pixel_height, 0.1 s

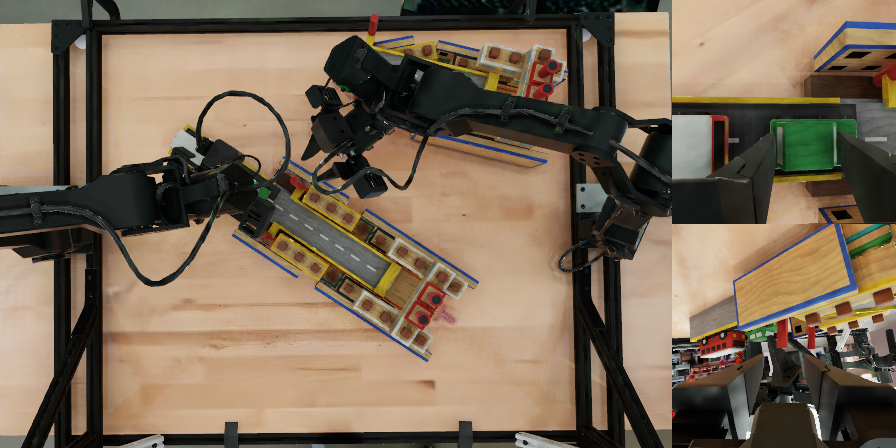R -36 725 101, -68 58 -45, 44 -16 -88, 35. L -152 766 77, 34 91 23, 83 -18 -53, 34. Camera 851, 0 100 2, 100 0 0

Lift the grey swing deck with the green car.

R314168126500500500499 L247188084500500500466
